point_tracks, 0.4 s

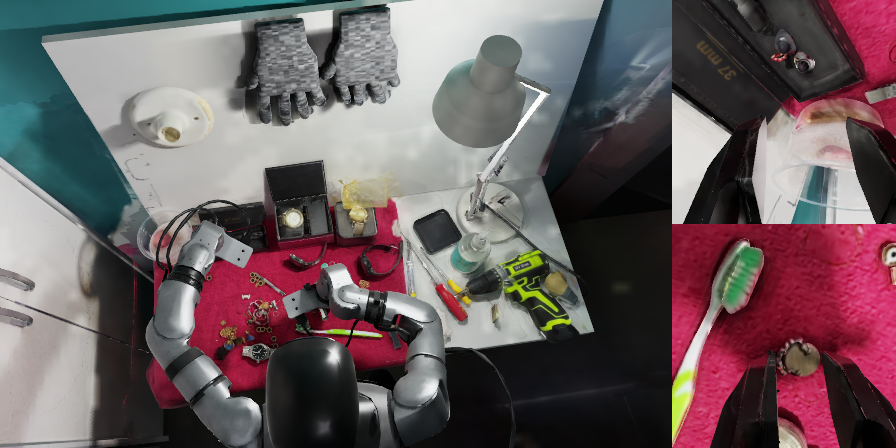R -44 190 1086, -24 46 86, -38 -85 35, 24. L -280 37 1075, -21 5 98, -44 88 -14, 44. Camera 1089, -2 -38 -93
0: (328.7, 289.9, 0.984)
1: (320.3, 316.9, 1.079)
2: (313.1, 299.1, 1.094)
10: (208.6, 239.2, 0.958)
11: (204.2, 253.2, 1.070)
12: (218.0, 227.7, 1.079)

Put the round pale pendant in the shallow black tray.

0: (329.9, 288.8, 0.976)
1: (320.4, 314.4, 1.072)
2: (314.8, 300.2, 1.084)
10: (208.6, 239.2, 0.958)
11: (204.1, 253.4, 1.070)
12: (218.0, 227.5, 1.079)
